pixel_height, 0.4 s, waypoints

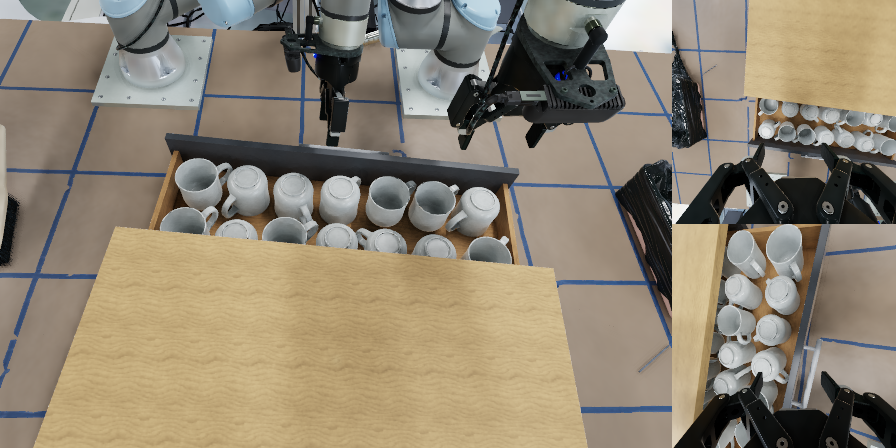R 29 631 557, -7 95 -29, -13 28 95, 88. L 237 427 370, 2 100 0, -100 2 -7, 88. Camera 795, 6 87 49, 100 -7 0

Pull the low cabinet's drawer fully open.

R341119145493520489500
